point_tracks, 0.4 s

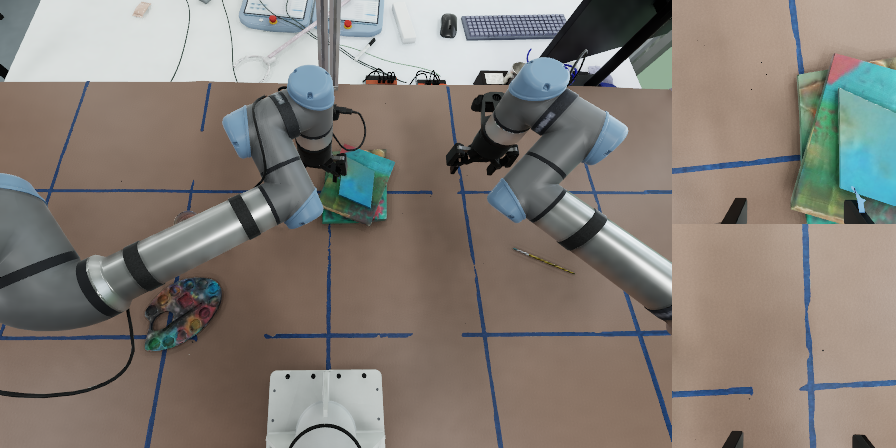R 344 -135 802, 2 35 94, 100 4 -4, 87. L -50 -121 804, -2 34 94, 99 12 -2, 88. Camera 829, 2 -34 -94
0: (490.7, 144.2, 0.689)
1: (448.8, 170.9, 0.804)
2: (491.2, 172.4, 0.800)
10: (314.7, 150.9, 0.691)
11: (337.4, 179.4, 0.803)
12: (296.0, 174.5, 0.805)

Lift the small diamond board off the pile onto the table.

0: (415.0, 160.4, 0.688)
1: (382.2, 182.9, 0.802)
2: (423.9, 187.5, 0.800)
10: (314.7, 150.9, 0.691)
11: (337.3, 179.4, 0.803)
12: (296.0, 174.5, 0.805)
